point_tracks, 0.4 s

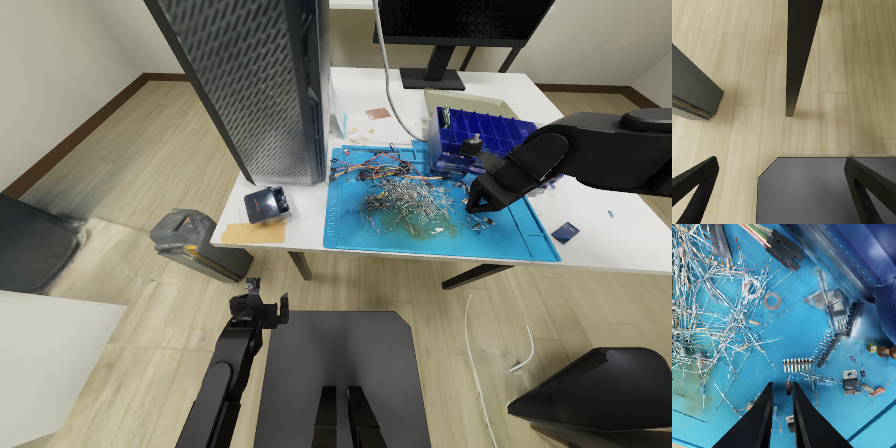R 300 -37 407, -4 44 90, 88 -42 24, 15. L -197 211 548, 0 -19 98, 100 1 0, 99. Base. Camera 349, 0 -50 -87
0: (526.5, 167.7, 0.300)
1: (468.5, 210.3, 0.403)
2: (479.8, 203.9, 0.412)
10: (250.0, 326.2, 0.430)
11: (288.9, 296.8, 0.548)
12: (248.0, 296.2, 0.548)
base: (0.000, 0.000, 0.000)

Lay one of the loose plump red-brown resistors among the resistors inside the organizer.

0: (526.0, 167.5, 0.302)
1: (471.1, 208.5, 0.407)
2: (477.5, 204.9, 0.412)
10: (249.9, 326.2, 0.430)
11: (289.0, 296.7, 0.548)
12: (248.1, 296.1, 0.548)
